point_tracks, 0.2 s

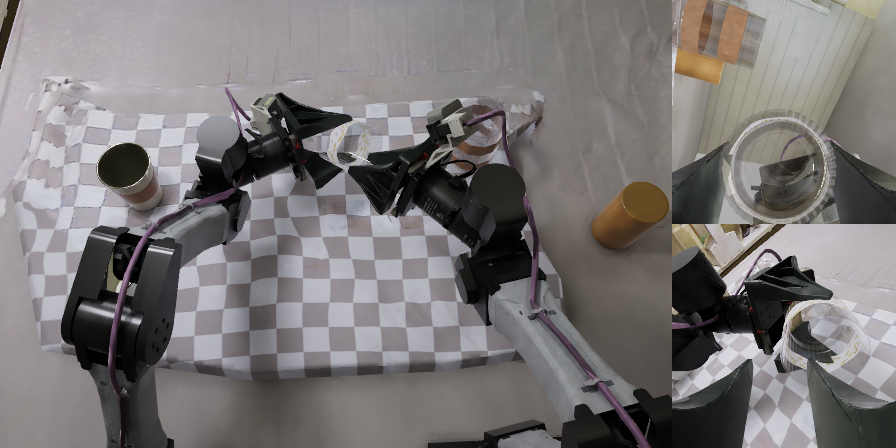R 42 -81 758, -72 -62 30, 65 -47 60, 40. L 14 -127 830, 90 -41 16, -17 -67 -72, 70. Camera 855, -2 -40 -92
0: (436.2, 218.6, 0.722)
1: (352.9, 172.9, 0.740)
2: (380.4, 155.0, 0.776)
10: (270.9, 170.2, 0.811)
11: (340.3, 113.6, 0.798)
12: (350.1, 161.2, 0.863)

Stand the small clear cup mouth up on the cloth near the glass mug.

0: (428.4, 215.1, 0.731)
1: (346.9, 169.8, 0.752)
2: (374.5, 153.2, 0.788)
10: (266.7, 168.3, 0.811)
11: (337.9, 122.6, 0.814)
12: (343.7, 148.9, 0.849)
